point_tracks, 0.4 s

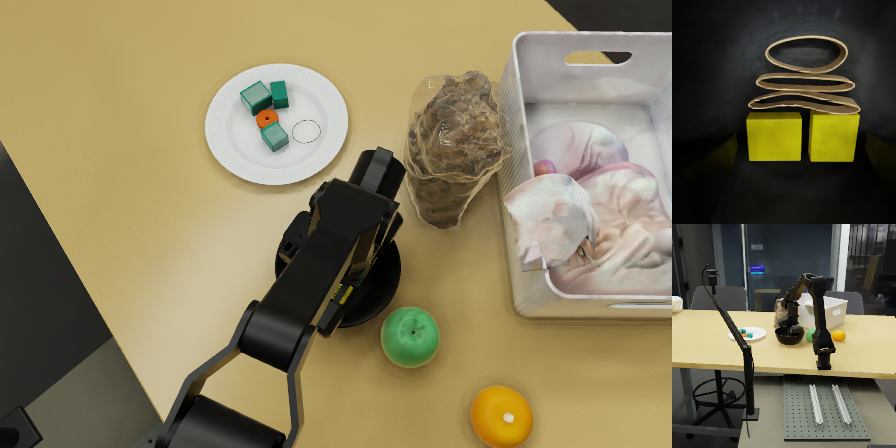R 16 78 756, 0 36 93, 54 -79 30, 77. Camera 764, 1 -36 -93
0: (349.1, 253.6, 0.644)
1: (328.3, 308.7, 0.741)
2: (365.3, 252.0, 0.770)

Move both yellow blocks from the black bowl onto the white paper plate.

0: (348.6, 255.3, 0.651)
1: (333.4, 301.4, 0.753)
2: (359.7, 260.9, 0.774)
